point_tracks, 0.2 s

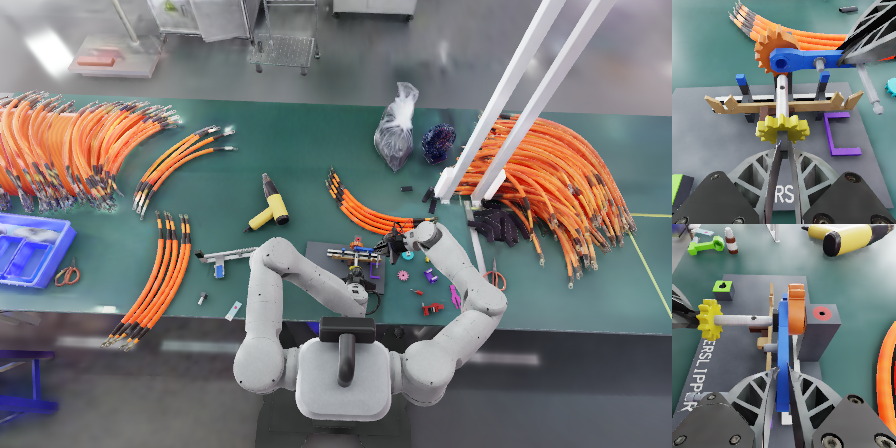R 150 105 1406, -72 25 65, 11 -88 46, 9. L 75 190 1372, 6 -28 96, 99 12 -3, 9. Camera 1395, 1 -48 -88
0: (398.7, 244.0, 1.328)
1: (373.4, 253.7, 1.399)
2: (373.9, 247.1, 1.413)
10: (355.0, 286.9, 1.257)
11: (359.0, 273.5, 1.371)
12: (351.6, 272.5, 1.372)

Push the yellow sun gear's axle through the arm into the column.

0: (398.6, 243.9, 1.333)
1: (373.5, 252.8, 1.405)
2: (373.7, 248.3, 1.415)
10: (355.0, 286.9, 1.257)
11: (357.9, 273.3, 1.371)
12: (352.8, 272.7, 1.372)
